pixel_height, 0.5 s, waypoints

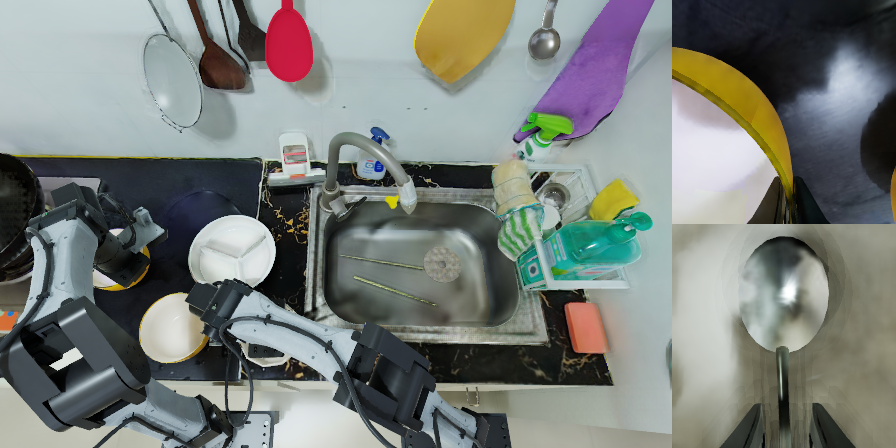R -98 776 120, 22 98 4, -3 -4 100, 23. L -408 740 237, -9 100 2, 85 9 -52, 6. Camera 1003, 1 90 43, 100 -1 0

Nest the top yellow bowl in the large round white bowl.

R283333227500500500501 L129268277504500503494
